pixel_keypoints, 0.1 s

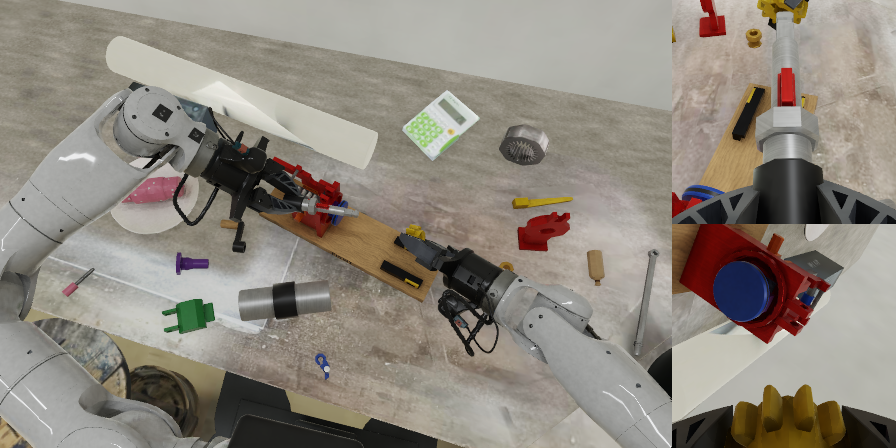R 138 24 807, -71 -46 53, -55 -11 -83, 45. L -70 -36 790, 77 41 50, -23 90 -38, 26. Camera 965, 0 -39 -92

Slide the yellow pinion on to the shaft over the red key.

R631558509569506463565509508 L397420500457477506460461494
